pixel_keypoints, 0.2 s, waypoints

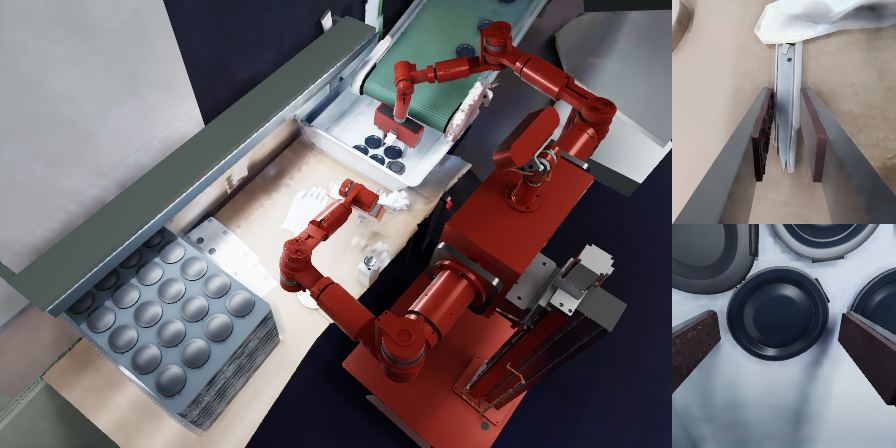R 201 -261 1645, 0 44 90, -79 -55 27, 77. L 89 -38 1520, 21 18 96, 86 43 -27, 16. Camera 1281, 0 -53 -85

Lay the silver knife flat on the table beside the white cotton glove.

R561356499568397500547379498 L521471499530486500523481498
